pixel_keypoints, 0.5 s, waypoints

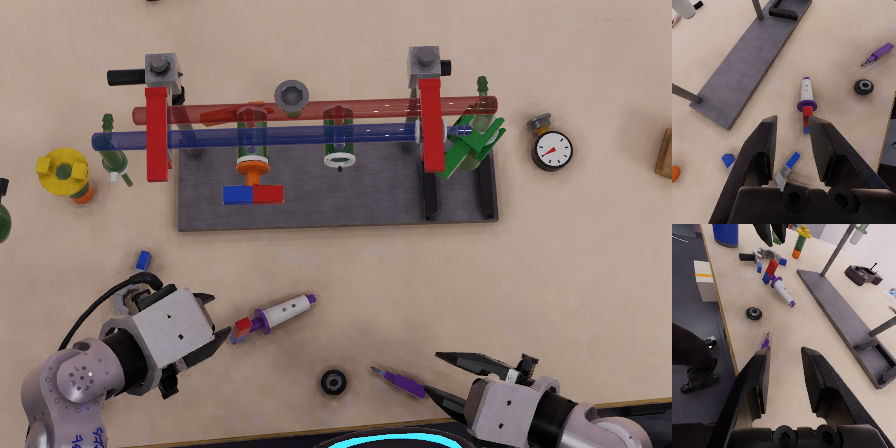R 100 143 860, -80 -28 54, 32 -95 -2, 30. L -116 88 856, 60 -26 76, 49 87 -9, 30. Camera 927, 0 -28 -96

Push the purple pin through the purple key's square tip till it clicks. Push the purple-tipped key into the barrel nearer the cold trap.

R736834499614810510637733527 L275710509389704504365628515
